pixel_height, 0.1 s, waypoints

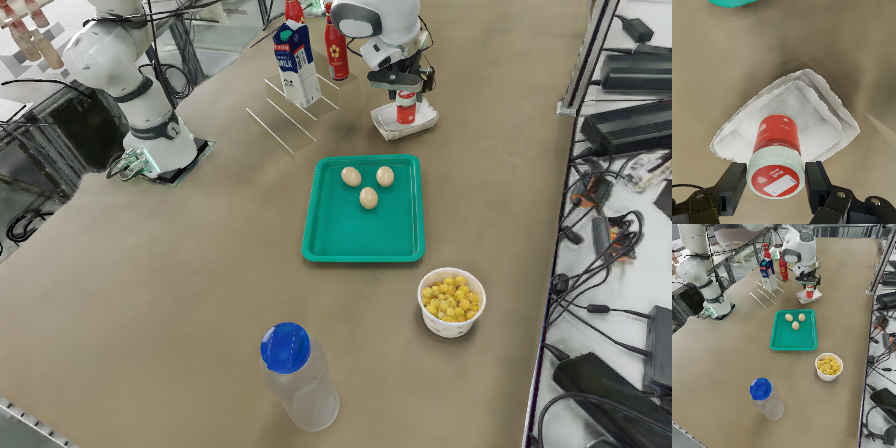R 113 631 964, 11 94 34, -94 -1 33, 53. Camera 728, -9 76 65, 99 12 0

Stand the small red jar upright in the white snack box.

R407100084501500499492
